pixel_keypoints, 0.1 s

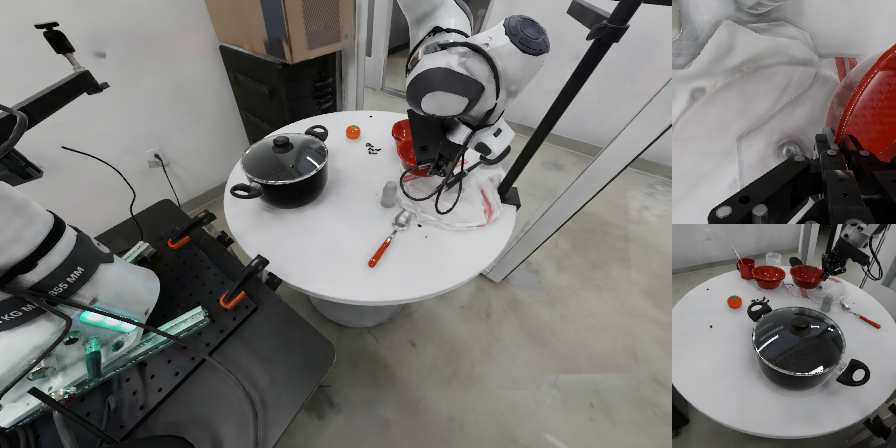R 261 -144 620, 3 31 95, -4 -95 31, 5. Camera 472, -4 -65 -76

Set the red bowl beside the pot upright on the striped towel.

R616379500597425502595417498
